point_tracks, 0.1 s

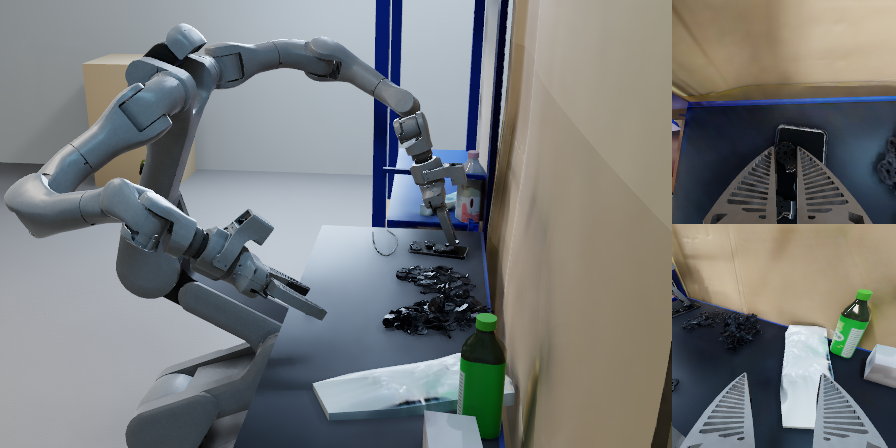R -47 143 1427, 77 44 45, 33 33 -89, 93. L 325 41 2157, 36 90 26, -17 33 -93, 26. Camera 813, 0 -94 -34
0: (257.4, 274.2, 1.373)
1: (301.7, 288.9, 1.477)
2: (320.0, 314.2, 1.377)
10: (438.5, 199.8, 2.126)
11: (452.0, 241.6, 2.136)
12: (452.5, 235.8, 2.178)

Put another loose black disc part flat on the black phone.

0: (257.4, 274.1, 1.373)
1: (301.6, 288.7, 1.478)
2: (320.2, 314.4, 1.376)
10: (438.6, 199.6, 2.126)
11: (452.2, 241.1, 2.138)
12: (452.7, 235.9, 2.176)
